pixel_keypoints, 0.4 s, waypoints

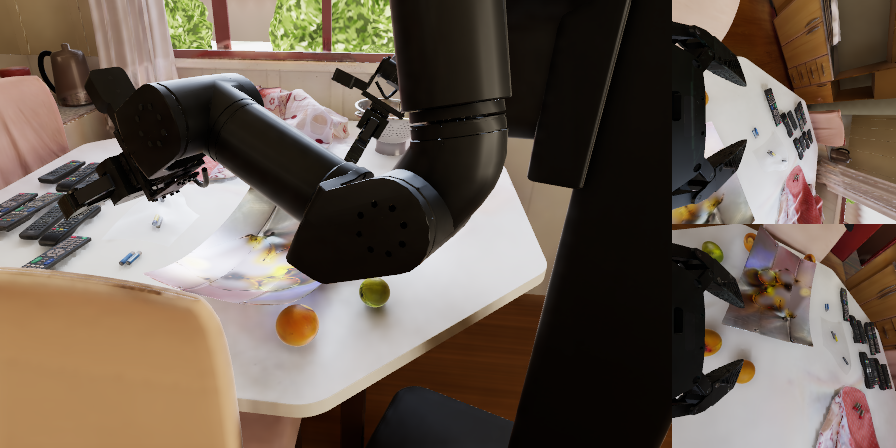R 7 -102 1081, -52 82 25, 9 -24 97, 95. L -365 -31 759, -66 25 71, 62 -36 70, 95. Camera 547, 0 -88 -48

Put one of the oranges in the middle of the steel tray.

R565373510545456520551441515
